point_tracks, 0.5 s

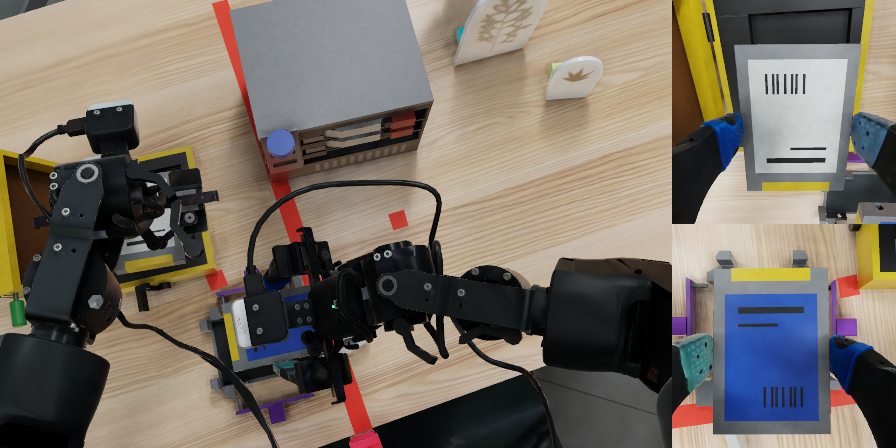R -64 107 750, -60 28 75, -21 -96 20, 70. L -199 -7 755, -10 7 99, 98 -16 11, 70. Camera 817, 0 -22 -98
0: (344.8, 304.2, 0.660)
1: (282.5, 371.5, 0.742)
2: (265.8, 285.1, 0.759)
10: (120.7, 206.6, 0.636)
11: (186.8, 210.2, 0.760)
12: (98.9, 223.8, 0.750)

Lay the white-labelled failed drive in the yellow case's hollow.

0: (328.1, 316.4, 0.670)
1: (265.4, 361.9, 0.756)
2: (256.3, 315.7, 0.766)
10: (121.0, 201.3, 0.646)
11: (165.4, 207.5, 0.768)
12: (119.0, 216.2, 0.762)
